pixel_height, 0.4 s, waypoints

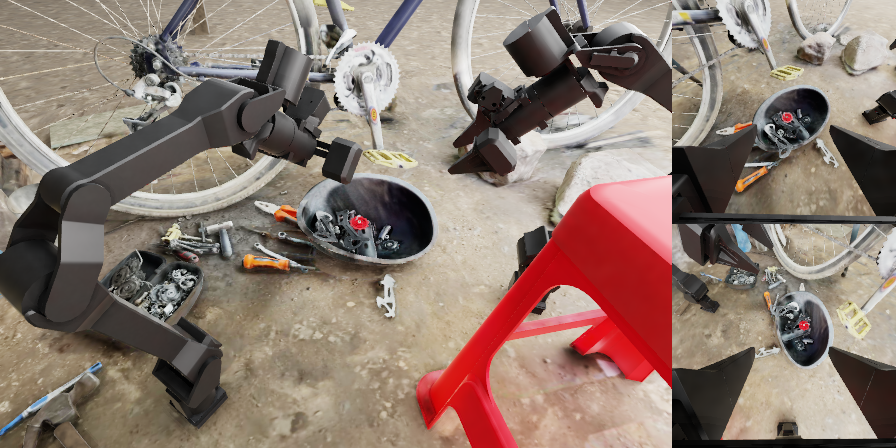R 205 323 558, -64 74 21, 31 0 95, 86. L -20 341 573, 43 65 63, 83 0 -56, 86. Camera 632, 0 65 76, 100 0 0

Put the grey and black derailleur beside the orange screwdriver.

R459155308499500500501 L324159291500500500501
